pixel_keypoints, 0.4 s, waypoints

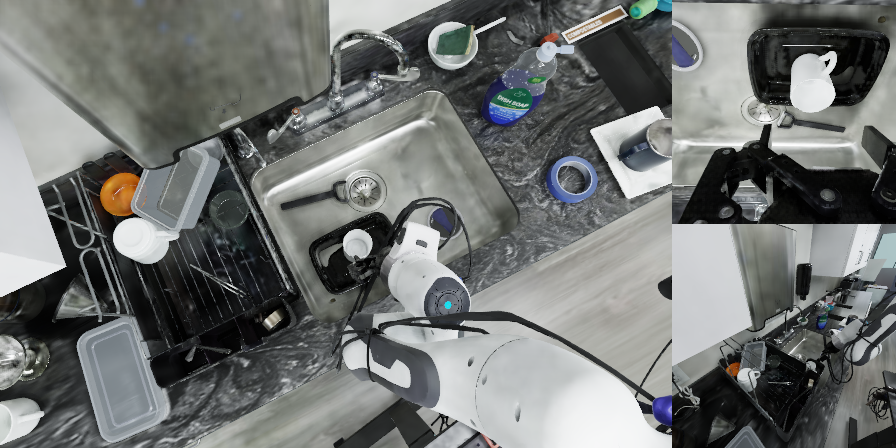R 85 55 934, -20 -17 97, -89 44 -10, 88. Camera 975, 0 -23 -97

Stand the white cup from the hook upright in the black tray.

R580574383583530399530568397
